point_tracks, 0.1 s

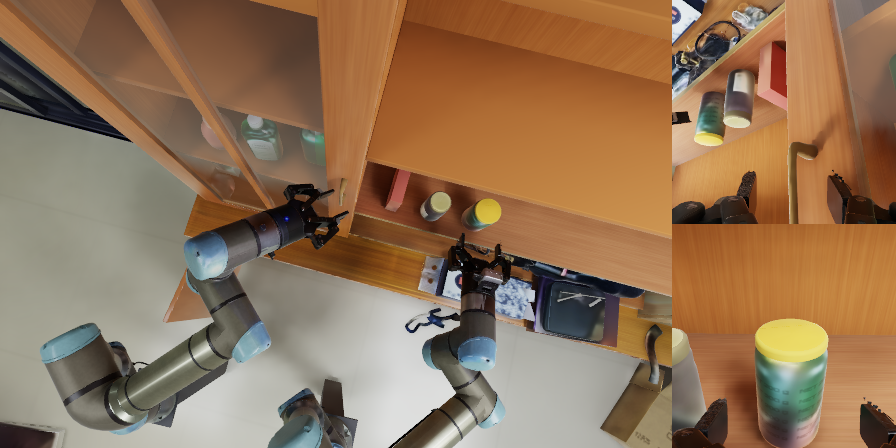R 366 43 1062, 23 -78 58, 97 25 -5, 87. L -1 -42 882, 72 -33 61, -51 -85 15, 51. Camera 1919, 0 -18 -98
0: (478.3, 281.4, 0.992)
1: (459.3, 235.4, 1.064)
2: (500.7, 246.2, 1.059)
10: (290.6, 222.5, 0.809)
11: (327.1, 190.0, 0.887)
12: (344.2, 218.4, 0.876)

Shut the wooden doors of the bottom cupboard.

0: (478.2, 281.4, 0.992)
1: (459.1, 235.5, 1.064)
2: (500.7, 246.2, 1.059)
10: (277.0, 230.9, 0.805)
11: (315.1, 197.6, 0.883)
12: (332.0, 226.2, 0.872)
